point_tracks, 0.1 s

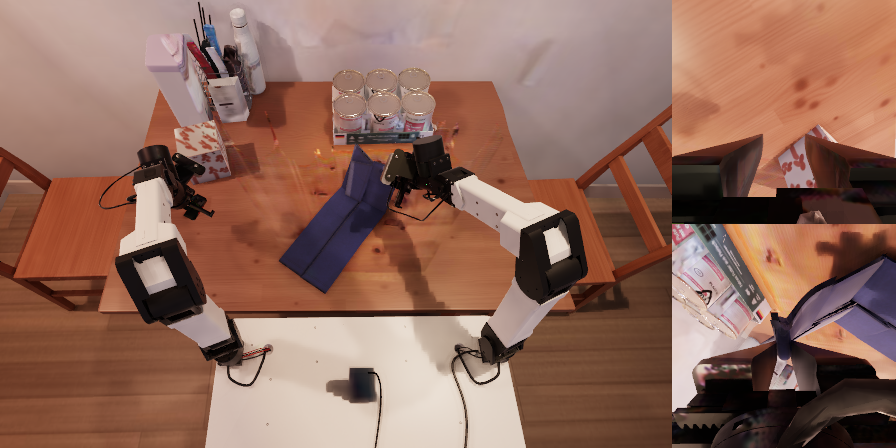R 143 -138 987, -41 -23 88, -33 94 9, 12. L -372 -49 966, -13 11 99, -88 -47 -6, 36. Camera 958, -2 -48 -88
0: (420.3, 175.8, 0.881)
1: (394.2, 164.0, 0.986)
2: (389.8, 175.9, 0.989)
10: (173.0, 195.5, 0.848)
11: (176.8, 199.2, 0.964)
12: (196.9, 209.8, 0.968)

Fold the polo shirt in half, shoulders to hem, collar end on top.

0: (414.8, 182.3, 0.835)
1: (389.0, 166.4, 0.937)
2: (386.0, 174.2, 0.941)
10: (173.0, 195.5, 0.848)
11: (176.6, 199.1, 0.964)
12: (197.1, 209.9, 0.968)
